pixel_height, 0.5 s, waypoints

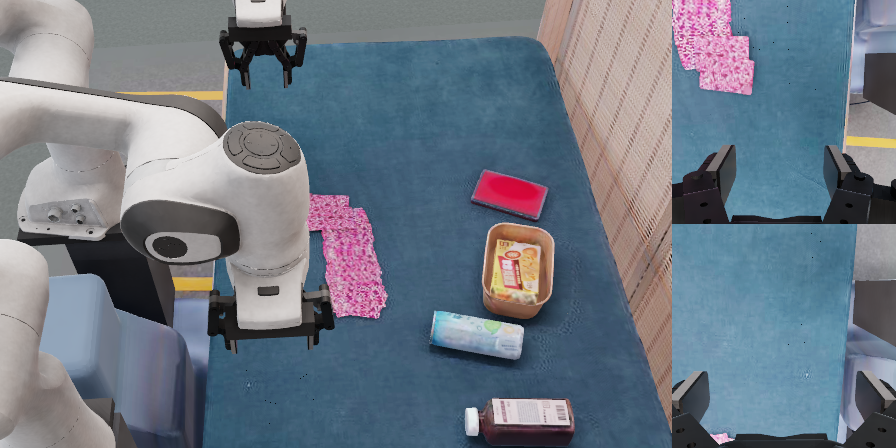R -79 837 498, -3 100 -3, -100 -3 -8, 85. L -114 849 1002, 0 100 -3, -100 0 -6, 53. Camera 1142, 0 77 63, 100 0 0

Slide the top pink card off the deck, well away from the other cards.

L293123203494523500481
